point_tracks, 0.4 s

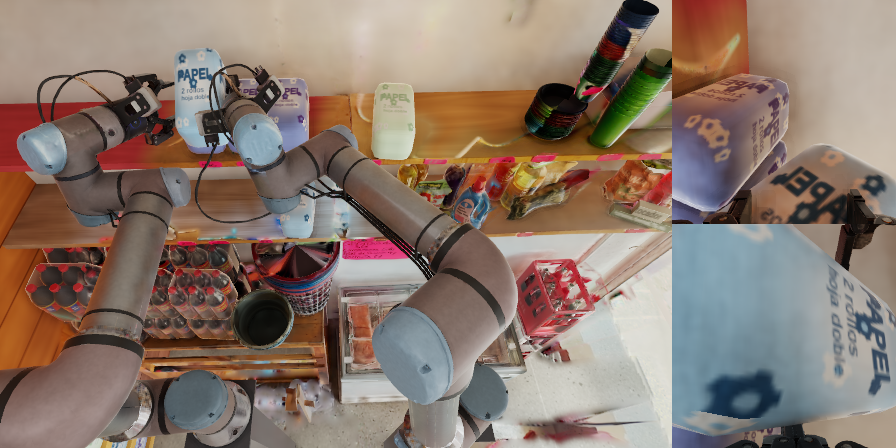R -238 -288 860, -36 -50 78, -4 -83 -55, 0. L -365 -279 851, 40 -53 75, -4 -83 -56, 68. Camera 1096, -1 -57 -82
0: (240.3, 111.8, 0.766)
1: (232.5, 102.2, 0.865)
2: (230.8, 93.2, 0.854)
10: (131.4, 116.9, 0.760)
11: (168.6, 79.9, 0.826)
12: (179.5, 119.4, 0.875)

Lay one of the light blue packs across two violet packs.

0: (238.9, 108.5, 0.763)
1: (230.8, 100.3, 0.863)
2: (229.1, 91.3, 0.853)
10: (132.7, 113.1, 0.761)
11: (170.8, 77.9, 0.829)
12: (181.2, 117.5, 0.876)
